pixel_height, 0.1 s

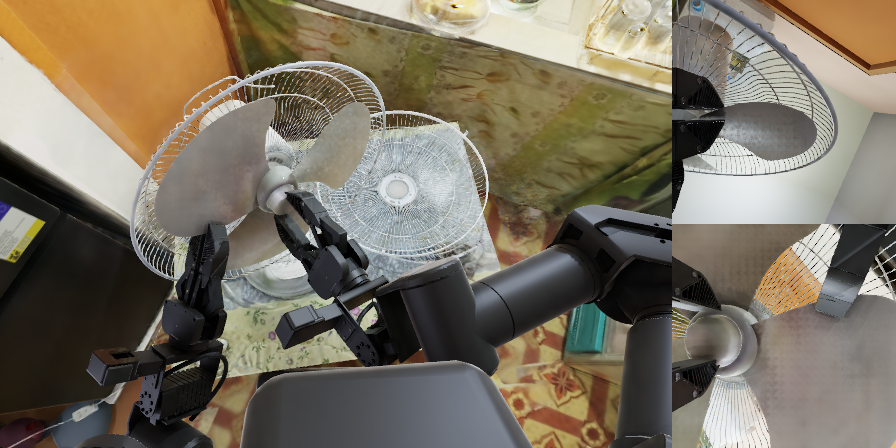R -73 526 229, -59 15 79, 38 -81 44, 44. L -175 493 173, 23 -42 88, 80 -42 -42, 11. Camera 898, 0 94 35, 100 0 0

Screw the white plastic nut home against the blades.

R287204375488503518488 L212231406500500500489
